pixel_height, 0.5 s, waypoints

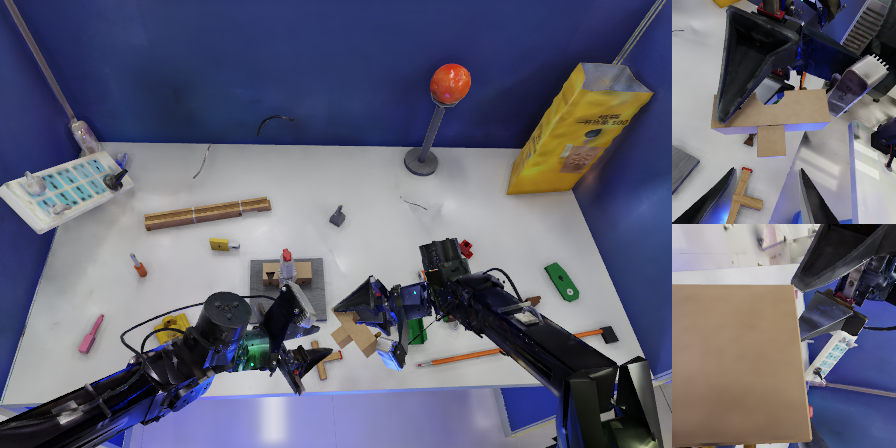R 76 715 285, -91 41 -6, -41 -90 11, 30. L 32 694 231, 85 44 29, 44 -30 -84, 39. Camera 853, 7 84 54, 100 -8 0

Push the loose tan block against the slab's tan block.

R345314138500500500490 L321340162500502498499
